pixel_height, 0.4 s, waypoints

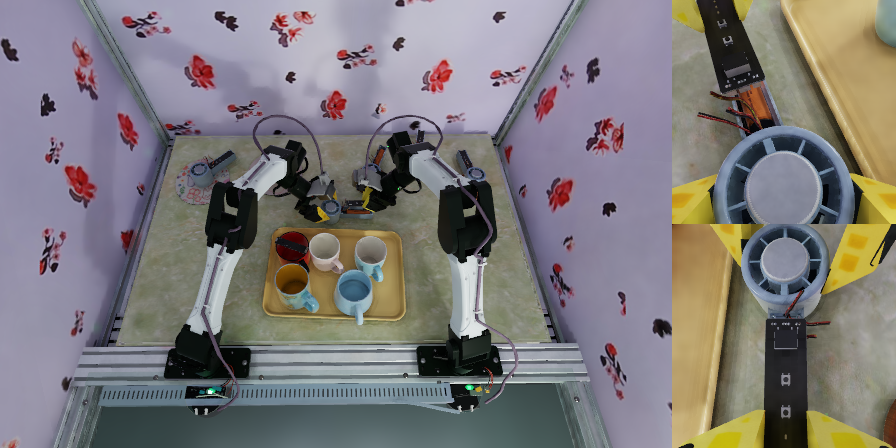R 93 883 595, -60 80 -3, -3 2 100, 20. L -14 914 593, 76 60 -25, -34 4 -94, 59. Camera 960, 1 86 51, 100 -1 0

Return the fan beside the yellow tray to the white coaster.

R365204067501500499480 L330210040492499492460
